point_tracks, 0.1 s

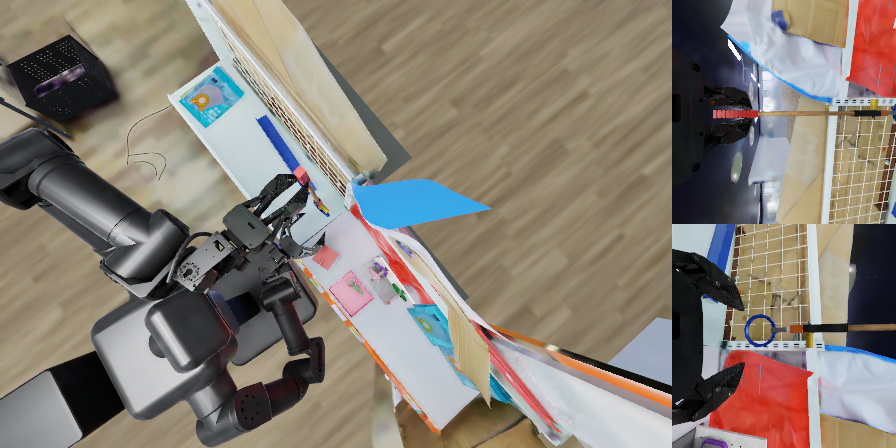R -61 -18 1012, 68 -72 17, 73 67 -8, 95. L -67 -84 562, 66 -68 32, -73 -68 7, 16. Camera 1194, 0 -12 -99
0: (295.2, 243.4, 0.992)
1: (307.2, 208.0, 1.017)
2: (330.7, 229.7, 1.008)
10: (256.4, 222.7, 0.523)
11: (295.6, 175.6, 0.563)
12: (308.6, 187.7, 0.561)

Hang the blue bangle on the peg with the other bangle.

0: (295.3, 243.4, 0.992)
1: (307.2, 208.0, 1.017)
2: (330.7, 229.7, 1.007)
10: (258.2, 224.0, 0.527)
11: (299.8, 180.0, 0.568)
12: (307.0, 186.7, 0.567)
